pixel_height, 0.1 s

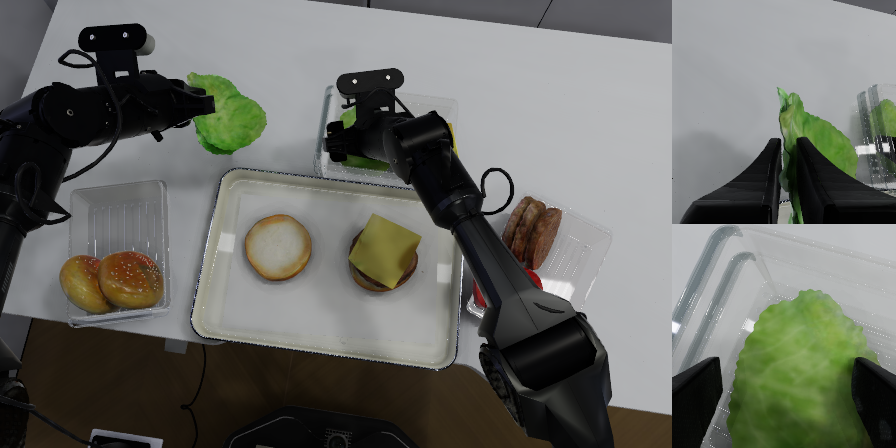R 32 709 370, -26 83 49, 96 16 24, 74. L -184 588 359, 35 74 57, 93 -31 -18, 9. Camera 755, 0 95 31, 100 0 0

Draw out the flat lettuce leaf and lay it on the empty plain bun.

R362135044499500498501 L193097167500500500495
